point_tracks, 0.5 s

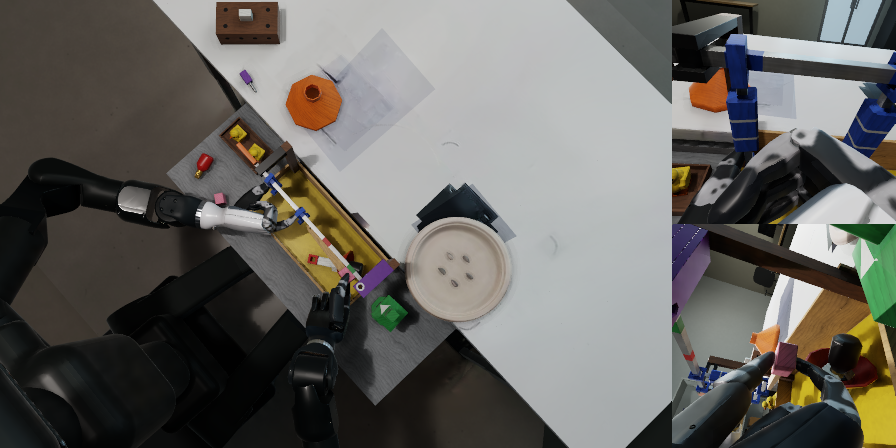R 21 105 1048, 23 -96 18, 29 24 93, 15, tips -10 89 177, -15 127 187, -23 87 125, -40 84 125, -57 84 116. L -99 -58 1050, 71 -58 39, 68 72 -17, 68, tips 21 81 170, 21 167 174, 26 104 118, 46 107 114, 62 108 107. Camera 1102, 0 -10 -100
0: (332.7, 334.4, 1.026)
1: (344.1, 274.2, 1.031)
2: (348.8, 276.9, 1.064)
3: (-0.010, 0.089, 0.177)
4: (-0.015, 0.127, 0.187)
5: (-0.023, 0.087, 0.125)
6: (-0.040, 0.084, 0.125)
7: (-0.057, 0.084, 0.116)
10: (240.8, 230.2, 1.003)
11: (301.6, 211.0, 1.043)
12: (272.8, 180.3, 1.058)
13: (0.021, 0.081, 0.170)
14: (0.021, 0.167, 0.174)
15: (0.026, 0.104, 0.118)
16: (0.046, 0.107, 0.114)
17: (0.062, 0.108, 0.107)

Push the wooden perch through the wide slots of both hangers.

0: (322.1, 327.6, 1.027)
1: (336.4, 268.5, 1.038)
2: (339.3, 270.1, 1.056)
3: (-0.010, 0.088, 0.177)
10: (241.9, 231.3, 1.005)
11: (303.3, 212.7, 1.044)
12: (272.4, 180.1, 1.060)
